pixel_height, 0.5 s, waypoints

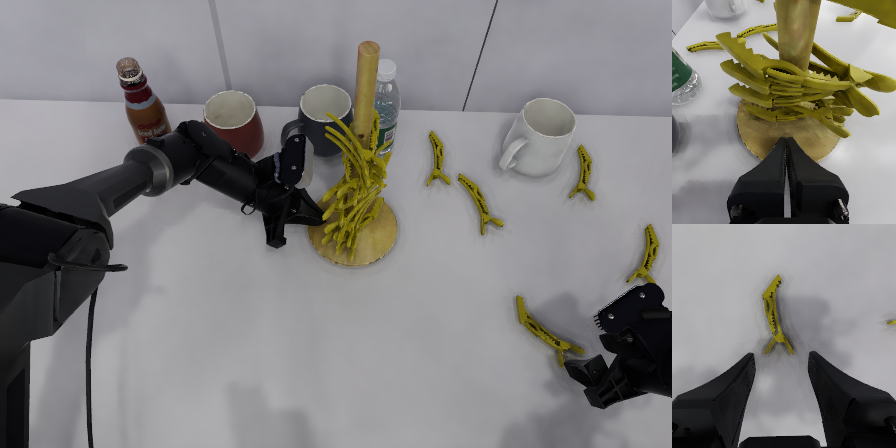R 332 650 215, -24 88 40, 85 -1 53, 55. L -16 675 430, 72 70 1, -1 2 -100, 0. Camera 695, 2 85 53, 100 -2 0

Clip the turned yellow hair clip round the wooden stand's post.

R577356018503499502501 L315222011499500503500
